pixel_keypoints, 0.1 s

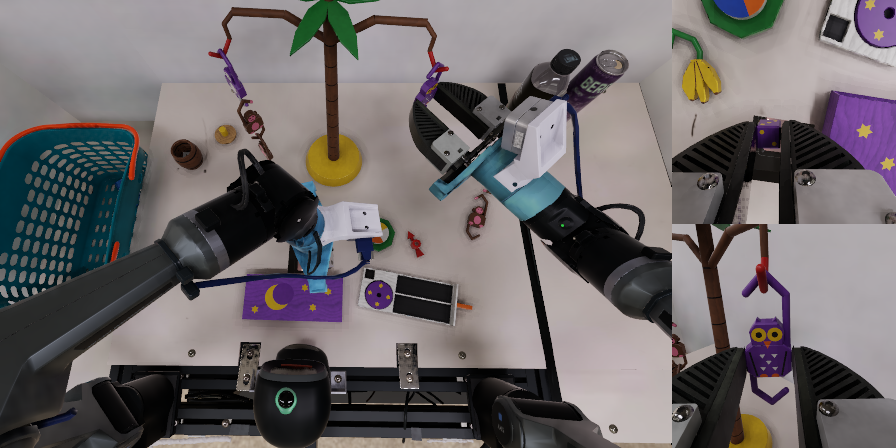R 123 -158 399, -65 -73 22, 76 -63 17, 31. L -19 39 533, 17 26 95, 11 95 -28, 15. Camera 583, -1 -28 -96

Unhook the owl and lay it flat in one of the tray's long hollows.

R663414500582333501605306498 L516540500523575500525549496
